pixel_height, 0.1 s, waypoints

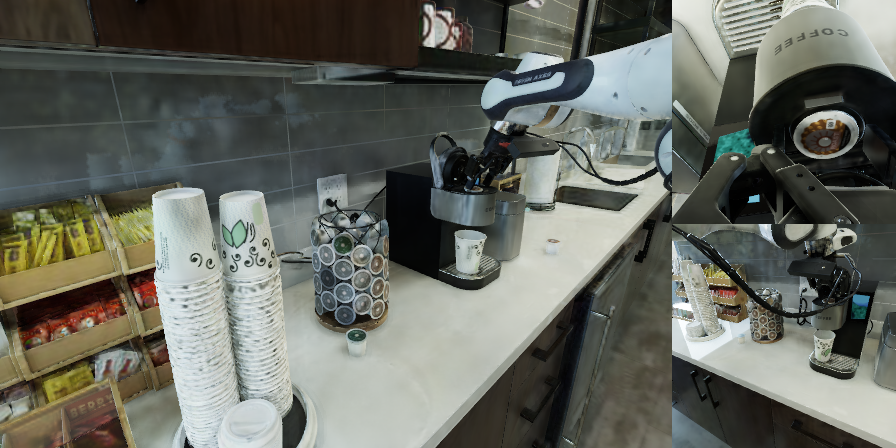R 393 216 939, -19 91 37, -90 -1 -43, 61. Camera 524, -1 32 95, 100 4 0

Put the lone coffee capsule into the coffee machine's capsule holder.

R477184308500498501499
